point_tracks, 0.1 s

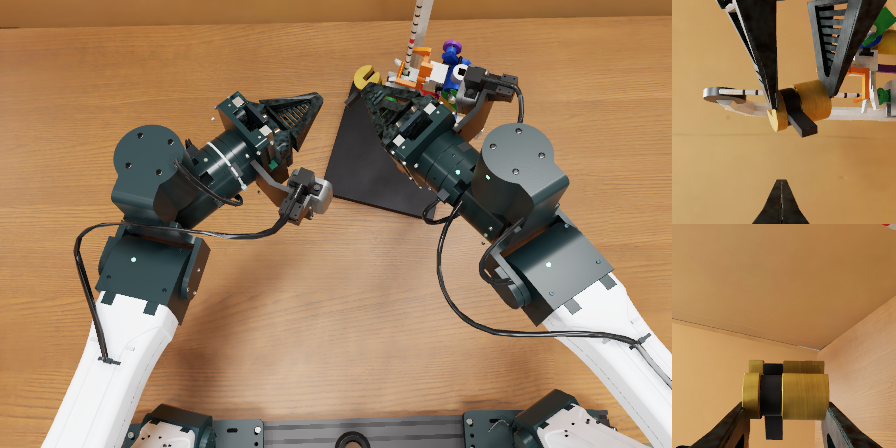R 43 -131 605, -65 -68 35, 31 20 93, 37. L -26 -127 593, 75 -62 23, 0 34 94, 0. Camera 928, 0 -32 -95
0: (458.4, 173.9, 0.563)
1: (370.2, 89.7, 0.579)
2: (383.1, 111.0, 0.632)
10: (219.4, 171.3, 0.566)
11: (311.6, 107.1, 0.602)
12: (310.8, 96.6, 0.584)

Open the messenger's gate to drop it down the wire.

0: (455.5, 154.1, 0.563)
1: (382.6, 65.9, 0.589)
2: (383.3, 76.3, 0.608)
10: (218.4, 168.6, 0.558)
11: (311.3, 101.7, 0.593)
12: (310.3, 91.2, 0.574)
